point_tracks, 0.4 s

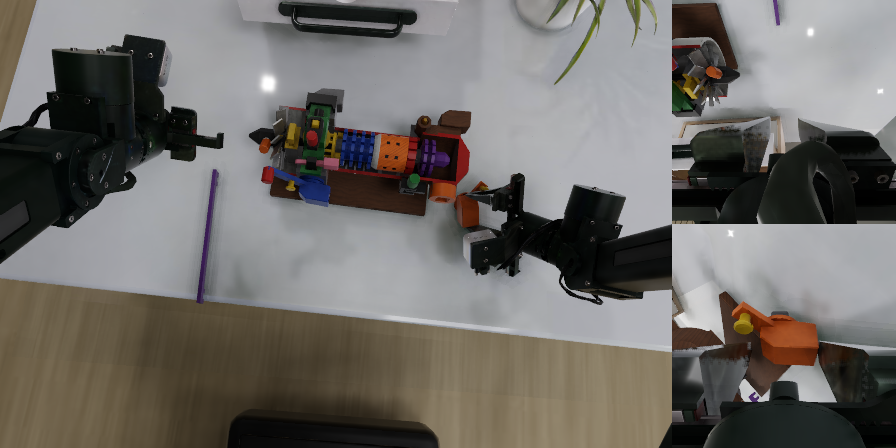R 220 -20 767, -60 -33 73, 13 86 50, 56. L -207 -127 609, 7 -34 94, -99 -16 1, 29. Camera 773, 0 -24 -97
0: (542.1, 237.5, 0.680)
1: (473.8, 190.2, 0.749)
2: (473.2, 231.5, 0.786)
10: (128.1, 140.9, 0.496)
11: (153.9, 120.8, 0.609)
12: (191.7, 126.7, 0.608)

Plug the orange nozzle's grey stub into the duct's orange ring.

0: (542.0, 237.2, 0.680)
1: (474.1, 191.0, 0.751)
2: (473.8, 230.3, 0.786)
10: (128.3, 141.1, 0.497)
11: (153.6, 120.8, 0.609)
12: (192.2, 126.9, 0.609)
